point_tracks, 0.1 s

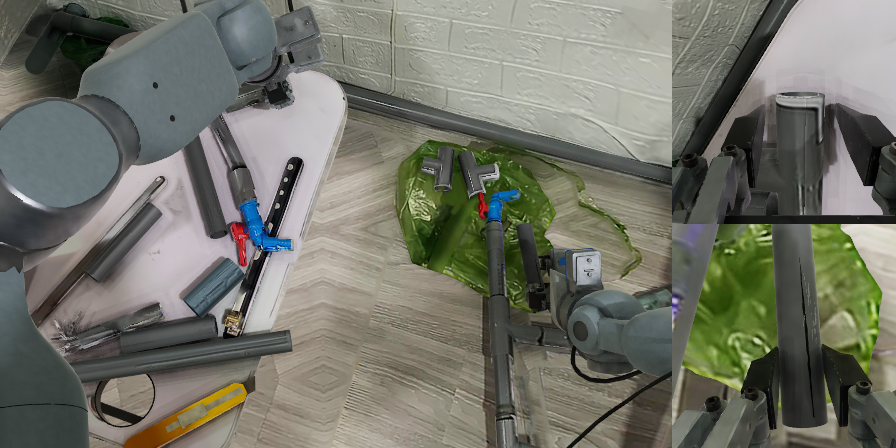R 346 108 1226, -4 -8 100, 100 -7 3, 28. L -82 -213 1088, 11 -1 99, 34 94 -3, 46. Camera 1196, 0 -39 -92
0: (561.3, 299.9, 1.107)
1: (523.1, 287.8, 1.226)
2: (550.5, 285.8, 1.227)
10: (265.8, 67.9, 0.969)
11: (289.4, 104.7, 1.087)
12: (274.9, 64.2, 1.089)

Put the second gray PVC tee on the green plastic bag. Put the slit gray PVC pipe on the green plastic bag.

0: (560.4, 299.9, 1.107)
1: (530.0, 287.3, 1.226)
2: (541.4, 286.4, 1.227)
10: (264.4, 67.6, 0.969)
11: (288.2, 104.7, 1.087)
12: (273.3, 63.8, 1.089)
